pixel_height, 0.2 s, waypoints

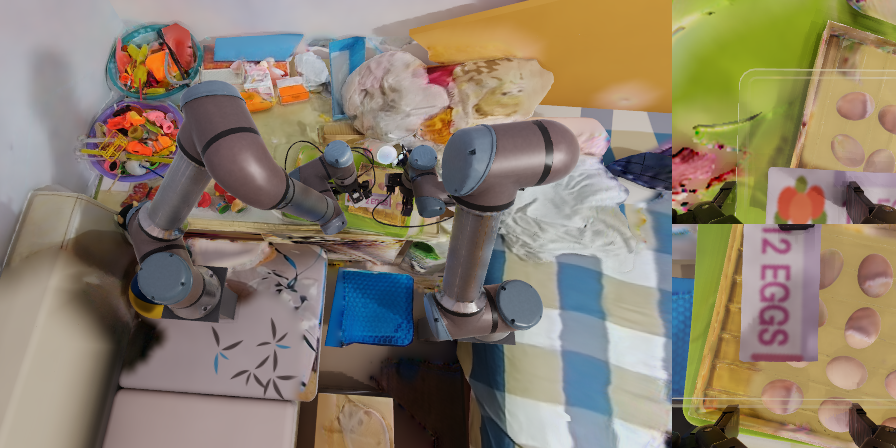R 253 1221 527, 1 100 -1, 8 1 100, 88. L 65 1214 538, 17 99 -1, 99 -17 -4, 87. Camera 1295, 1 94 34, 100 -1 0

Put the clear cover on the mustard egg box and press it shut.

R408202076501510501500 L357194083500510499501
